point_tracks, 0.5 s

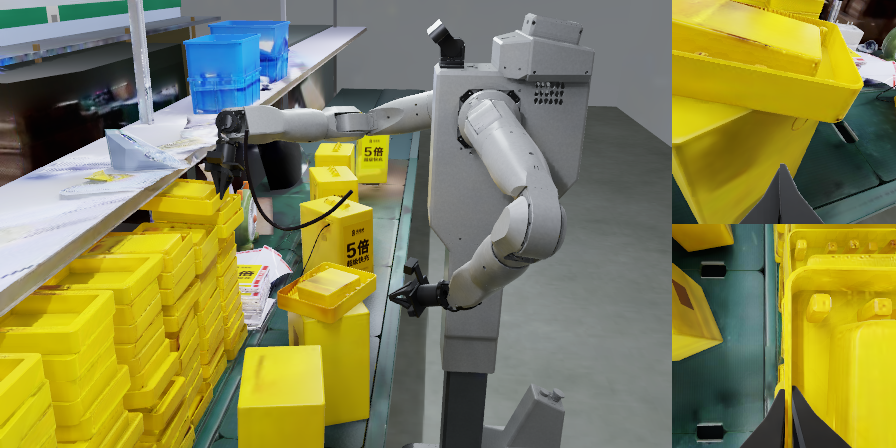R -330 -82 1937, -10 98 -16, -99 -8 13, 4. L 151 196 1808, -80 11 59, 49 -46 75, 0. Base. Camera 1153, 0 -94 -34
0: (225.2, 154.3, 1.956)
1: (224.1, 195.4, 1.935)
2: (215.9, 194.8, 1.939)
10: (433.0, 295.5, 1.737)
11: (394.6, 295.7, 1.816)
12: (391.4, 299.7, 1.801)
base: (0.000, 0.000, 0.000)

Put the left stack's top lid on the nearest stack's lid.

0: (233.8, 147.9, 2.021)
1: (231.5, 187.5, 2.001)
2: (225.0, 187.0, 2.004)
10: (433.0, 295.5, 1.738)
11: (394.6, 295.7, 1.816)
12: (391.4, 299.7, 1.801)
